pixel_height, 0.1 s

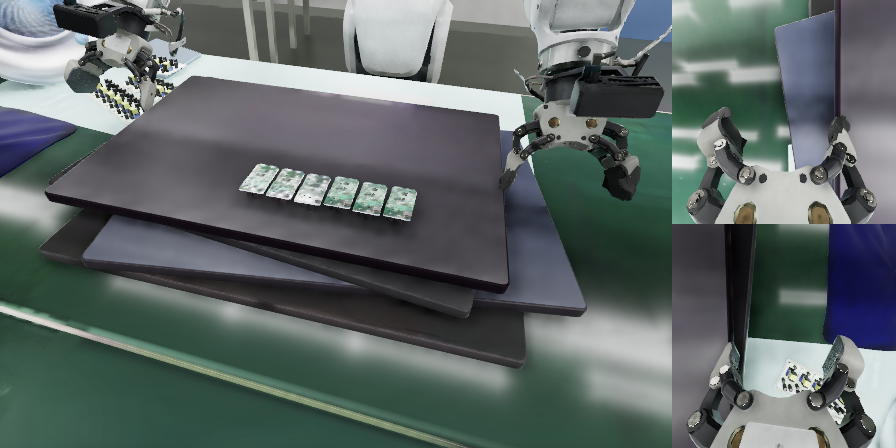R -360 304 599, -28 73 -62, -95 -14 27, 119. L 276 306 374, -8 74 -67, -96 13 26, 118. Camera 364, 1 68 73, 100 -1 0

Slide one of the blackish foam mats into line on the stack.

R117102060499502498501 L549202057500505501502
